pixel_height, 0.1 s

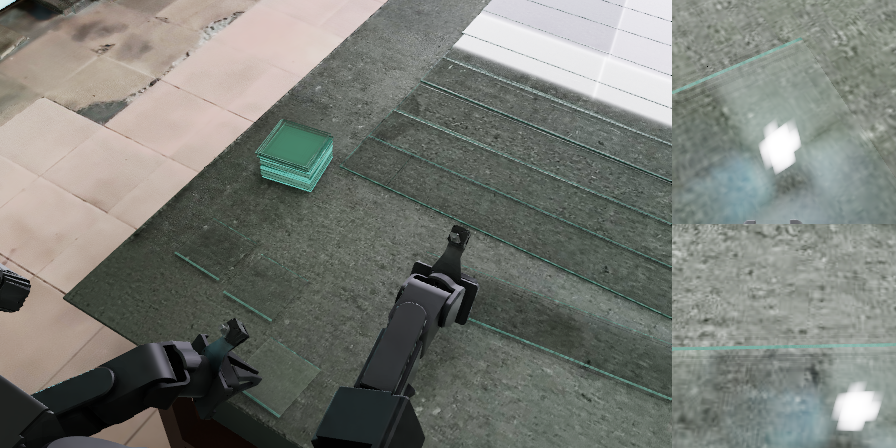R 187 1011 781, 38 60 70, 88 0 -47, 9. L -123 1015 609, 71 62 34, 43 1 -90, 9. Camera 1055, 0 75 67, 100 0 0

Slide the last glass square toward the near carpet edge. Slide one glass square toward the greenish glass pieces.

R455281043499501500501 L254377041500500500499
